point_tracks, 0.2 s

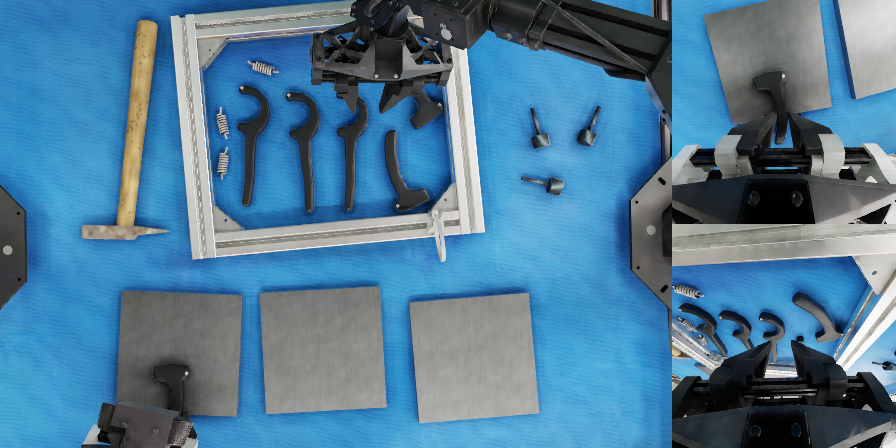R 40 -150 791, -12 36 92, 99 -2 13, 29. L -197 237 801, 8 -37 93, 98 22 0, 16. Camera 836, 1 -3 -100
0: (388.3, 36.4, 0.680)
1: (348.9, 98.9, 0.787)
2: (389.2, 99.2, 0.794)
10: (138.8, 493.1, 0.690)
11: (188.2, 422.6, 0.801)
12: (159.5, 416.3, 0.801)

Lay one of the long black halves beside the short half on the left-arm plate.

0: (383.0, 40.3, 0.697)
1: (345.5, 101.1, 0.804)
2: (384.3, 101.5, 0.811)
10: (140.0, 491.3, 0.691)
11: (182.9, 419.4, 0.802)
12: (166.8, 415.8, 0.802)
